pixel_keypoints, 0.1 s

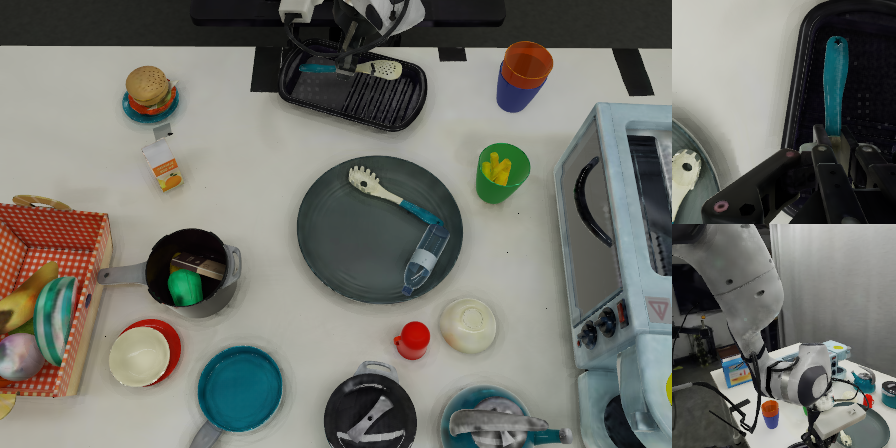R 14 -245 924, -15 40 90, 18 -89 42, 13. Camera 826, 0 -45 -89

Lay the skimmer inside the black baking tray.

R522203565507287561510274554
